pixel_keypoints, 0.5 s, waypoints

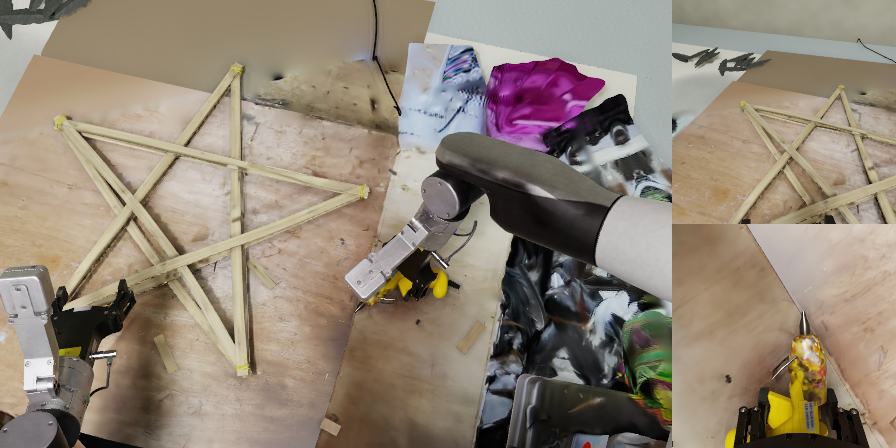R 95 85 1004, -23 53 82, -65 -71 27, 53. L -313 91 833, -11 -55 83, 99 -11 6, 69. Camera 987, 0 -36 -93

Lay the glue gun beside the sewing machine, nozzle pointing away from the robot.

R603484379573561399562532390
